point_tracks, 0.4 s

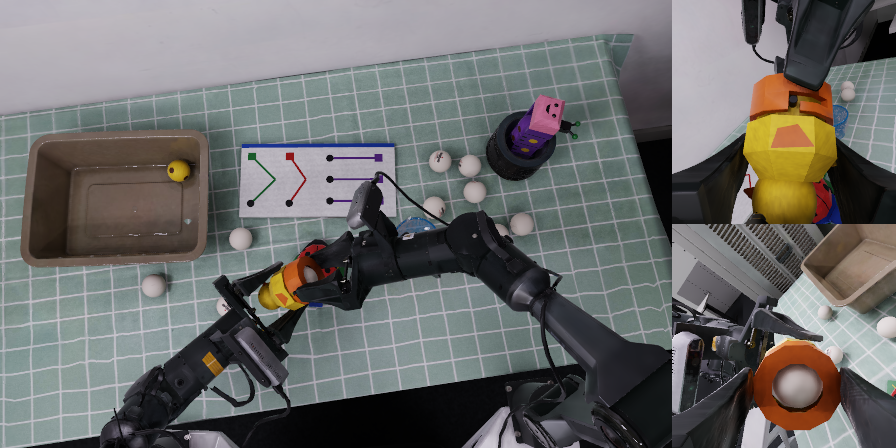R -32 70 776, -90 22 37, 19 -57 80, 61. L -66 90 802, 73 -61 31, 58 79 18, 58. Camera 1002, 0 -23 -97
0: (395.4, 257.9, 0.731)
1: (306.2, 294.9, 0.743)
2: (319.3, 257.0, 0.808)
10: (221.9, 344.0, 0.765)
11: (305.5, 308.4, 0.809)
12: (272.7, 265.6, 0.795)

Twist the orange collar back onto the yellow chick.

0: (390.0, 259.0, 0.737)
1: (302.4, 293.2, 0.752)
2: (314.0, 261.3, 0.809)
10: (221.8, 343.4, 0.764)
11: (303.2, 304.9, 0.808)
12: (274.8, 267.9, 0.796)
